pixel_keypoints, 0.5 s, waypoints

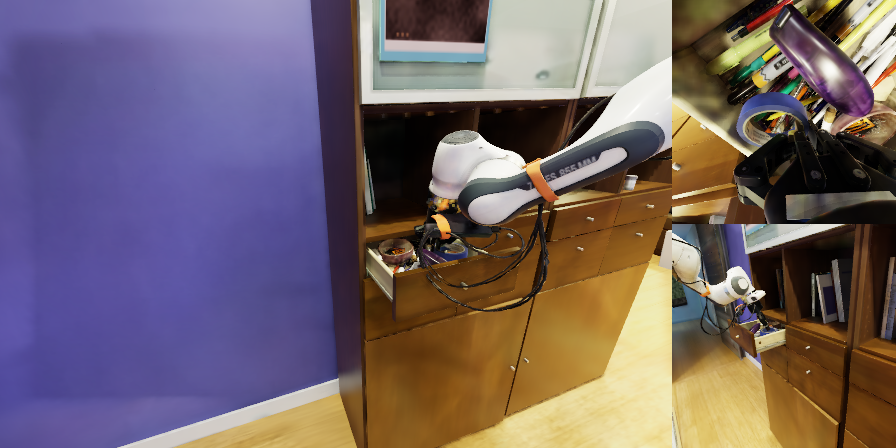R 293 72 744, 11 72 68, -99 2 15, 13. Camera 281, -6 -94 -34

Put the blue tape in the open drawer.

R605492501606536499589536503
